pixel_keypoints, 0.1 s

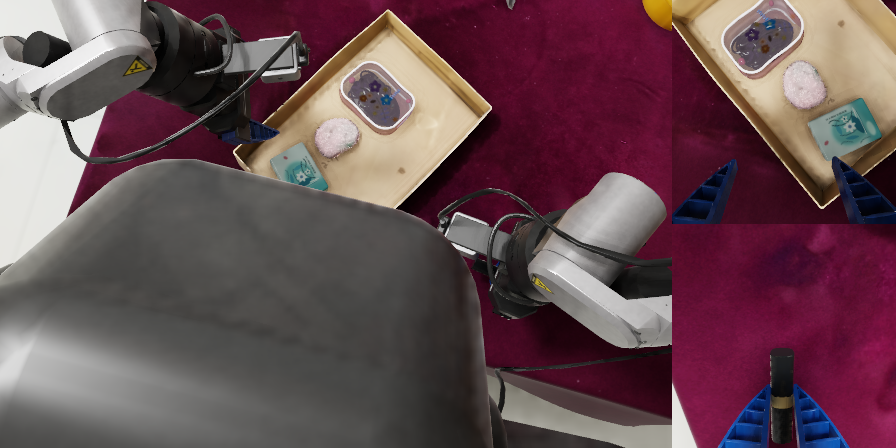R 216 66 903, -8 15 99, 41 -89 17, 16. L -89 -152 872, 45 10 89, 11 98 -17, 72. Camera 949, 0 -17 -99

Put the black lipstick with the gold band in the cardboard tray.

R663504476629532481633511478 L311253482381353484374243485
